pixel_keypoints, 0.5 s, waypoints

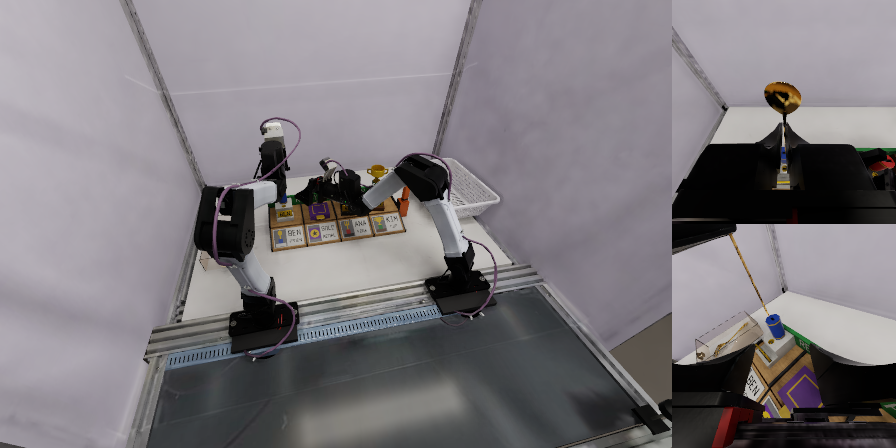R -117 -124 1030, -87 -34 35, 47 -40 78, 89. L -208 -233 944, -20 -67 71, 98 -14 14, 4. Camera 756, 0 -74 -68

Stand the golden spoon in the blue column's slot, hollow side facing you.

R497466500460459496478444504 L443435517443406514439408516
